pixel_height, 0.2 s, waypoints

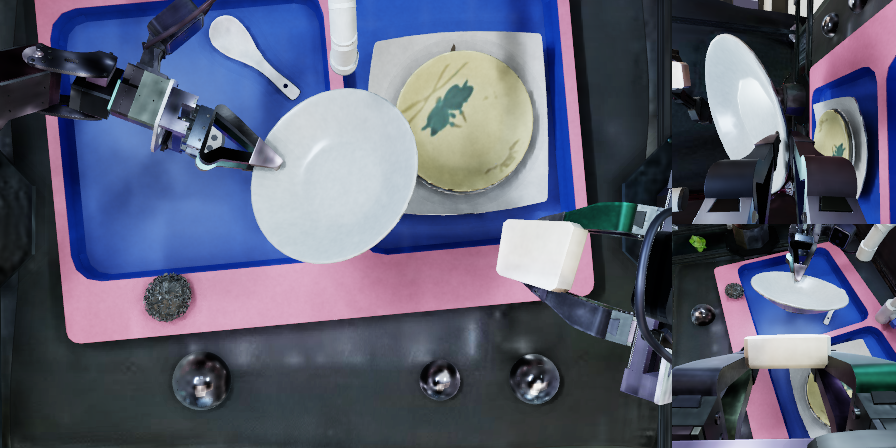R 156 498 -26, -74 64 19, 24 -1 97, 35. L -59 653 56, 93 20 -31, -21 98 -2, 5. Camera 859, 1 100 -1, 100 -1 0

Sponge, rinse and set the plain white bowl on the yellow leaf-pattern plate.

R541254361500500500465 L271129205511497518495
